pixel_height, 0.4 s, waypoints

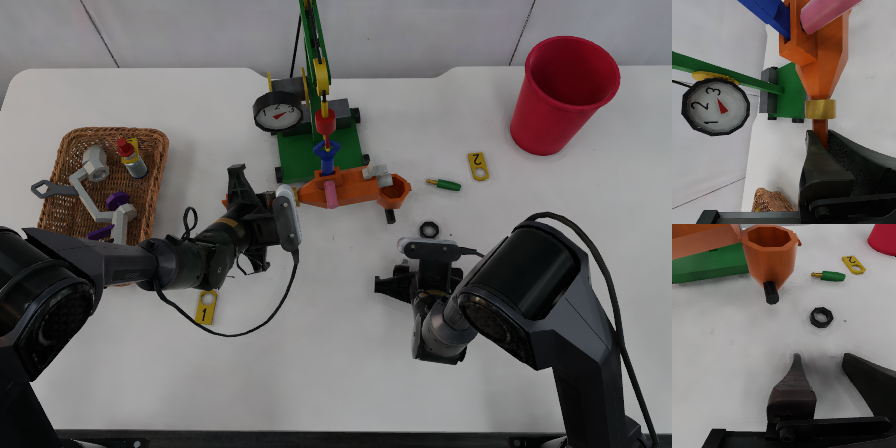R 133 839 314, 5 71 70, 100 0 -7, 54. L -119 754 394, 29 63 72, 17 71 -68, 16. Camera 853, -1 90 43, 100 2 0

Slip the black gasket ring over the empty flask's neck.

R427250030500500500499 L270202099500500500484
